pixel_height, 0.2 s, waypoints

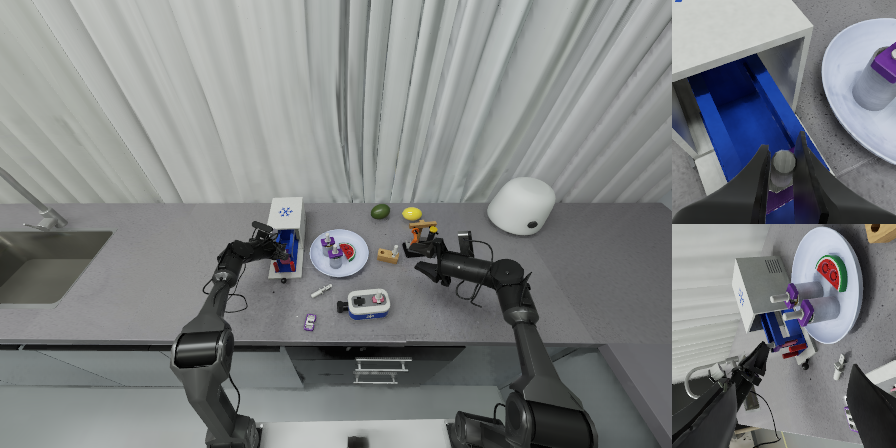R 208 586 423, -71 43 56, 31 90 -29, 60. L -205 706 559, 35 67 65, 88 0 -48, 13. Camera 822, -2 73 68, 100 2 0

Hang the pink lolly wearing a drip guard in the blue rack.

R417257236500500500501 L280246117500499499487
